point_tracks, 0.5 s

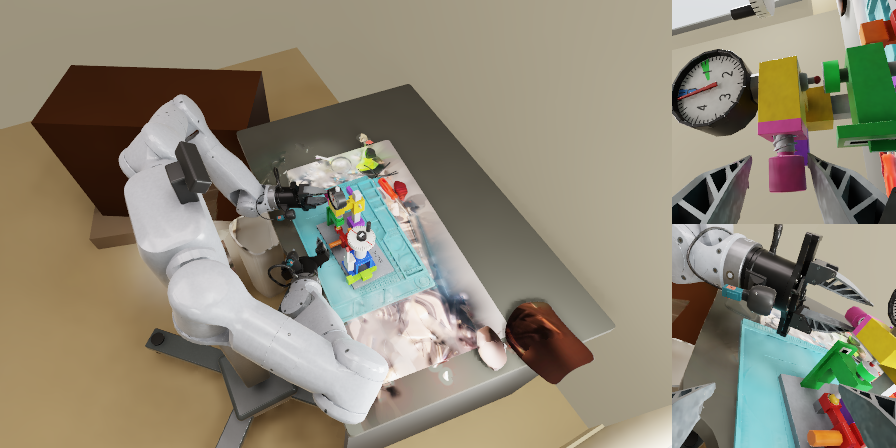R -87 63 1198, -3 -60 80, 86 -43 -29, 81. L -25 -91 1257, 97 -5 -24, 24 44 86, 37. Camera 1118, 0 -57 -82
0: (304.7, 274.8, 1.101)
1: (291.3, 253.1, 1.212)
2: (320.7, 238.4, 1.183)
10: (290.3, 196.4, 1.286)
11: (330.1, 198.5, 1.282)
12: (325.3, 188.9, 1.233)

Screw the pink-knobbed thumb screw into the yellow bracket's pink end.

0: (304.7, 274.8, 1.101)
1: (291.2, 253.2, 1.212)
2: (321.0, 238.4, 1.183)
10: (289.2, 192.6, 1.275)
11: (328.9, 199.9, 1.283)
12: (327.1, 187.9, 1.236)
